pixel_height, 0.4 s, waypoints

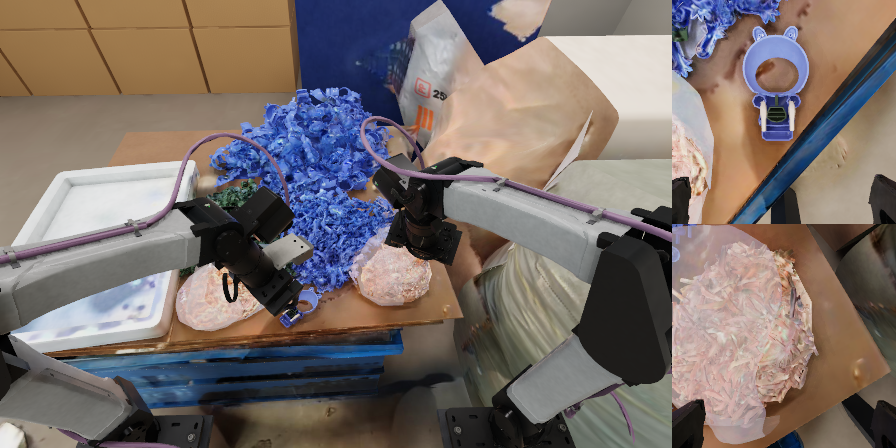R 171 535 412, 22 92 33, 89 -5 -45, 74. L -111 559 331, 23 96 18, 69 -3 -72, 77. Camera 726, 0 75 67, 100 0 0

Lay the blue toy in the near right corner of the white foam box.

R424242206505499504501 L293287139506498499499
